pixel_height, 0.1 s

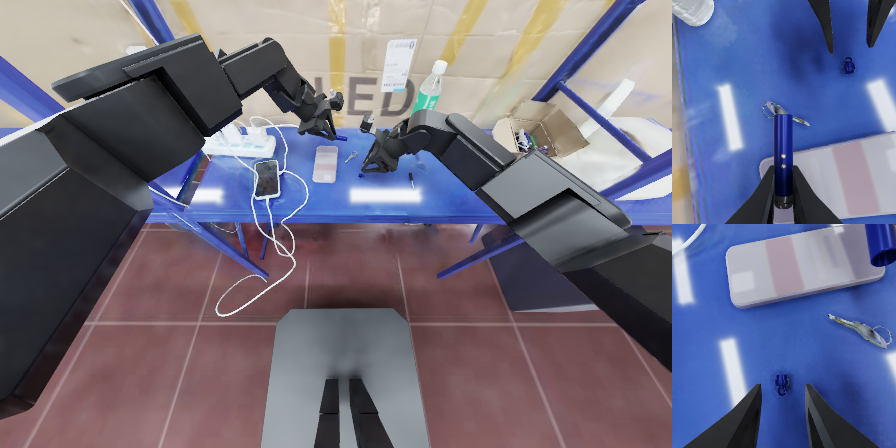R 88 396 416, -59 79 18, 28 -1 96, 29. L -12 355 494, 61 79 9, -26 31 -91, 11. Base. Camera 446, 0 87 49, 100 0 0

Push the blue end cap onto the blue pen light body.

R366166050500500500501 L329135092502502500489
